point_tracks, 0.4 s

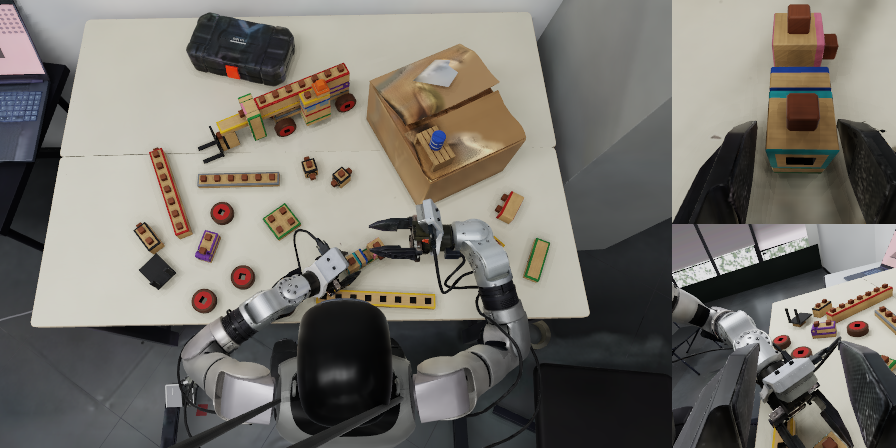R 72 25 854, -100 1 0, 0 -83 56, 45. L 31 87 1026, 74 -28 61, 53 80 -27, 45. Camera 1034, -1 -32 -95
0: (443.0, 237.5, 0.853)
1: (377.1, 253.6, 0.835)
2: (375.3, 223.0, 0.872)
10: (307.3, 284.2, 0.953)
11: (358.5, 276.6, 1.017)
12: (342.1, 251.8, 1.035)

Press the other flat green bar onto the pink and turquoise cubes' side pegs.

0: (453.6, 244.8, 0.840)
1: (383.9, 255.7, 0.845)
2: (387.5, 223.3, 0.876)
10: (306.9, 280.9, 0.921)
11: (360.0, 273.3, 0.985)
12: (342.6, 247.1, 1.003)
